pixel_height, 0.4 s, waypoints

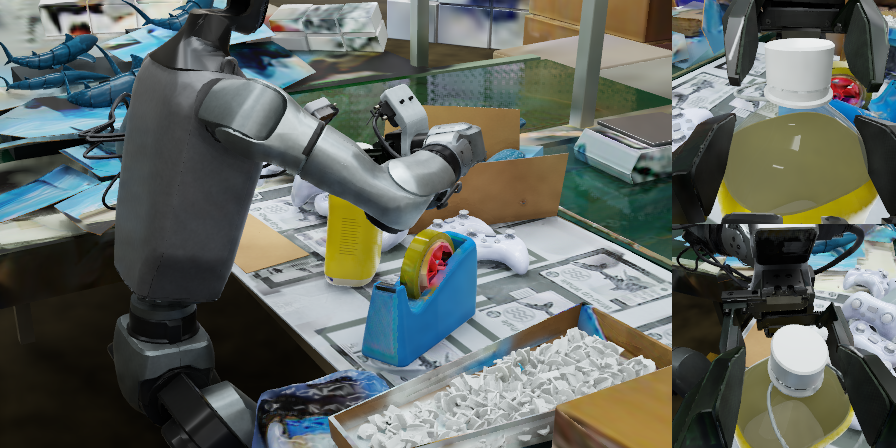R 35 449 1288, -74 27 61, 64 2 77, 53. L 31 480 1292, 80 10 -60, -60 0 -80, 69. Camera 642, 0 40 92, 100 0 0

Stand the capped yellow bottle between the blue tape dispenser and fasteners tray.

R362155193500501500483 L359178158500499503467
